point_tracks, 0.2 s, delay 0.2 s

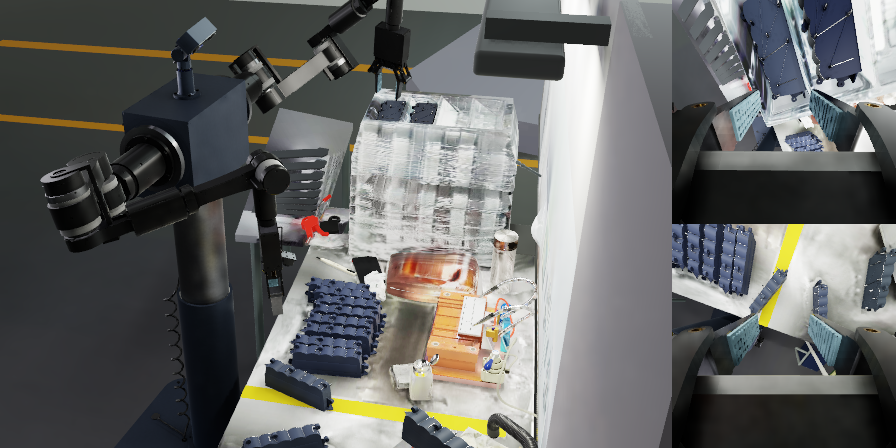R -135 176 1909, 5 87 50, 16 48 -86, 58. L 153 -389 2482, -3 76 65, 85 36 -38, 57. Base. Head 8 45. Camera 1425, 0 -87 -49
0: (271.1, 256.9, 1.849)
1: (274.3, 292.3, 1.942)
2: (277.8, 311.8, 1.875)
10: (391.0, 55.2, 2.403)
11: (399.8, 95.5, 2.467)
12: (376.8, 87.6, 2.496)
base: (0.000, 0.000, 0.000)
head: (0.138, 0.783)

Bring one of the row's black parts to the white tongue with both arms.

0: (274.3, 259.0, 1.850)
1: (277.3, 293.7, 1.944)
2: (280.0, 313.8, 1.877)
10: (390.9, 55.2, 2.403)
11: (399.6, 95.4, 2.467)
12: (376.9, 87.7, 2.496)
base: (0.000, 0.000, -0.001)
head: (0.137, 0.782)
